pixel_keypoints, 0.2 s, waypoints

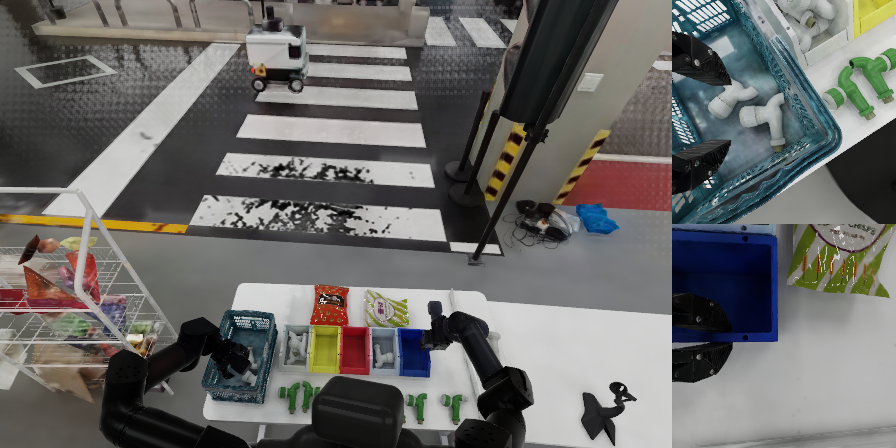R 370 505 1357, 0 56 83, 100 4 -2, 10. L -365 528 1240, 11 64 76, -56 67 -49, 66. Camera 1386, 1 -70 -72

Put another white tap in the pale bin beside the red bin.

R597671500587683500592684500 L392696504396725506410699502
